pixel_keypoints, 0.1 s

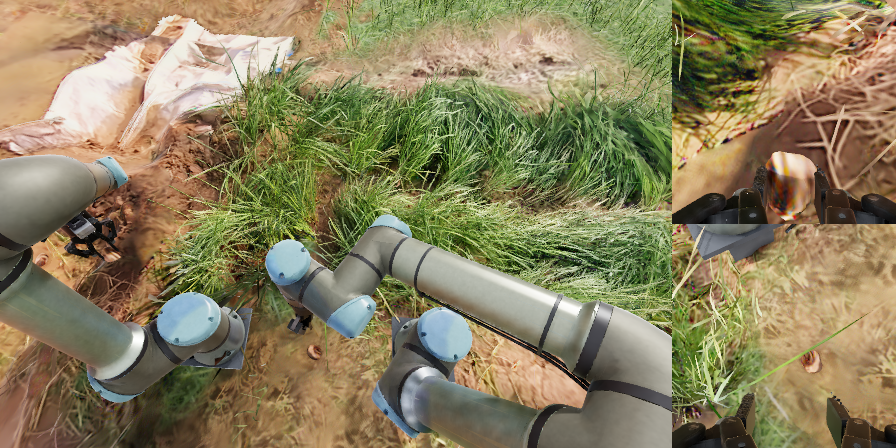R -53 222 823, 9 52 85, -48 77 -42, 58. L -695 85 1019, 13 67 73, -60 64 -48, 36. Camera 1142, 1 -48 -88

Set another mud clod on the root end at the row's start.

R475573429491586436473622441 L251469489276514498282508481
